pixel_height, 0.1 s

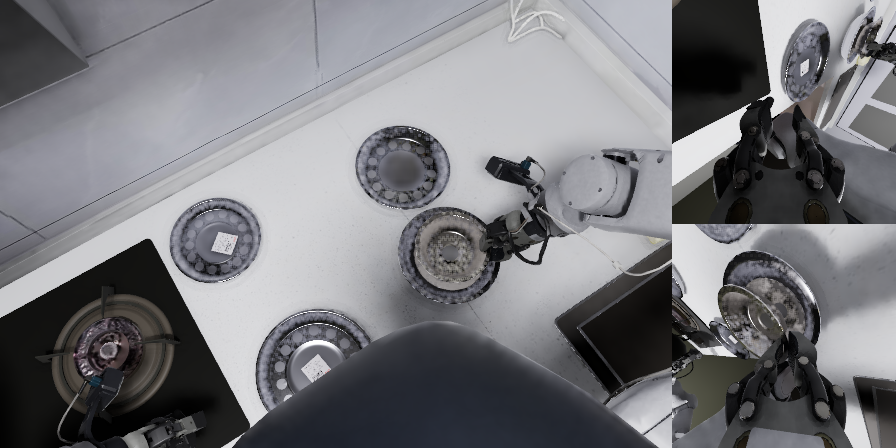R 260 858 308, -45 89 -1, 89 45 2, 6. L -211 826 17, 61 71 37, 60 -71 37, 24. Camera 938, 0 93 38, 100 0 0

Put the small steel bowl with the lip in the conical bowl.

R483249071500500499494 L193425112500500500501
